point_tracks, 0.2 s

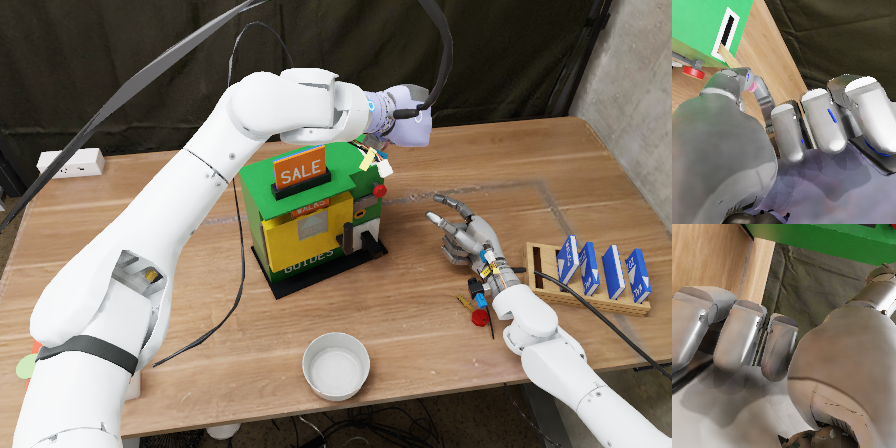R 188 -20 1000, -93 -33 17, -28 30 -91, 95, tips -76 -106 229, -77 -221 229, -30 -142 132, -9 -145 129, 10 -152 121. L 83 -135 849, -27 -7 96, 90 -38 22, 0, tips -47 168 209, -49 177 211, -24 157 120, -4 160 116, 15 166 107. Camera 876, 0 -64 -77
0: (489.7, 234.0, 0.980)
1: (433.4, 206.3, 1.053)
2: (427.3, 222.4, 0.948)
3: (-0.076, -0.106, 0.229)
4: (-0.077, -0.221, 0.229)
5: (-0.030, -0.142, 0.132)
6: (-0.009, -0.145, 0.129)
7: (0.010, -0.152, 0.121)
10: (415.3, 137.1, 0.733)
11: (390.5, 142.0, 0.851)
12: (380.2, 146.1, 0.846)
13: (-0.047, 0.168, 0.209)
14: (-0.049, 0.177, 0.211)
15: (-0.024, 0.157, 0.120)
16: (-0.004, 0.160, 0.116)
17: (0.015, 0.166, 0.107)

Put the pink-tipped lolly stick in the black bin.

10: (423.4, 126.2, 0.701)
11: (397.1, 132.5, 0.818)
12: (386.3, 136.8, 0.814)
